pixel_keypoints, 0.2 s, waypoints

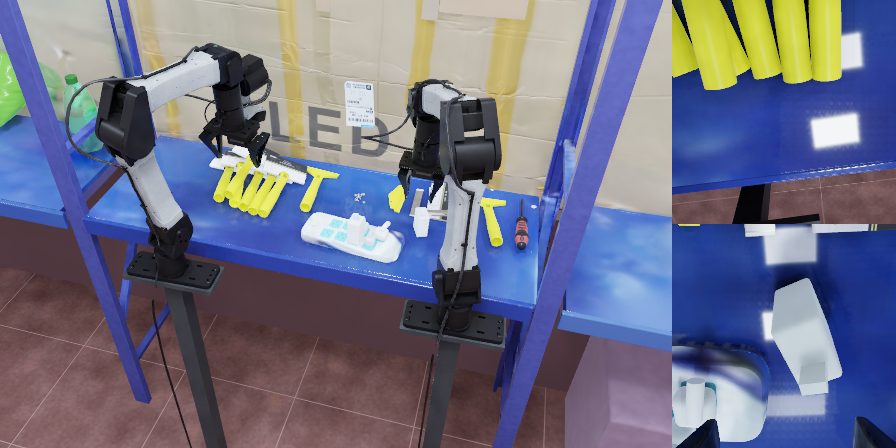R 189 -67 1413, -6 82 57, 96 21 -20, 54. L -223 -153 1414, 2 71 70, 92 26 -29, 98. Camera 979, 0 -76 -65

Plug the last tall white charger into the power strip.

R590392491571458494599457504 L395334500428409500380391501
